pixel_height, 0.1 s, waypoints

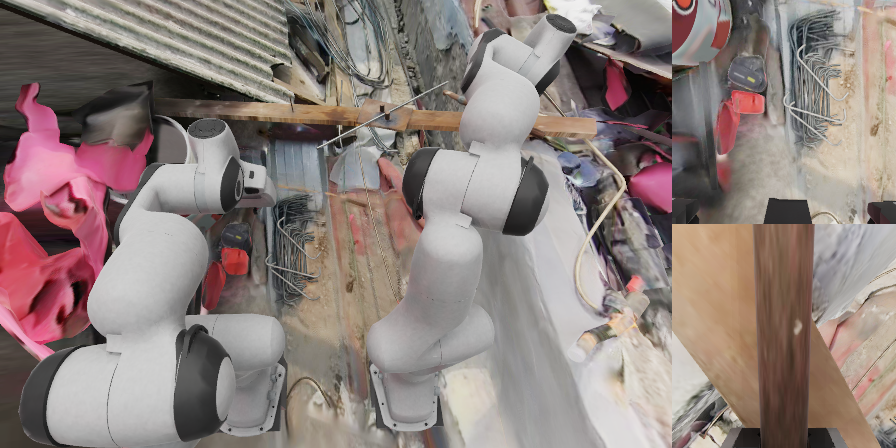R 440 729 793, -9 99 14, -64 5 -77, 20. L -240 798 519, -1 100 0, 100 1 3, 78. Camera 1216, 1 86 52, 100 -1 0

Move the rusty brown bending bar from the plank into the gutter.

R496111497500499499480
